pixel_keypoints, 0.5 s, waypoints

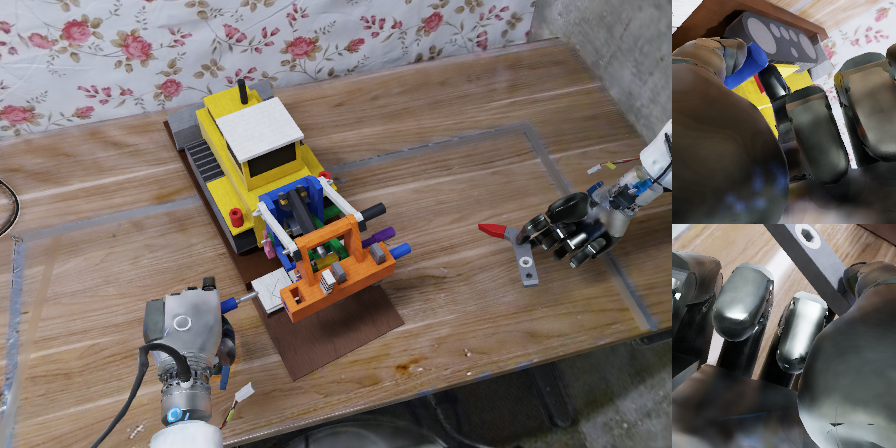R 295 31 920, -95 19 23, -30 -58 -76, 10, tips 54 -144 238, 54 -164 238, 48 -134 149, 70 -130 139, 78 -143 115. L -165 120 796, -1 -2 100, -46 -89 -2, 13, tips -22 145 235, -23 166 235, -7 147 143, 14 148 139, 24 161 123. Camera 893, 0 -56 -83

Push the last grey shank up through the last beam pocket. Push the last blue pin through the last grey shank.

R746568484665571480666560489t500500500r500500500 L384691463397646468404666469t500500500m500500500
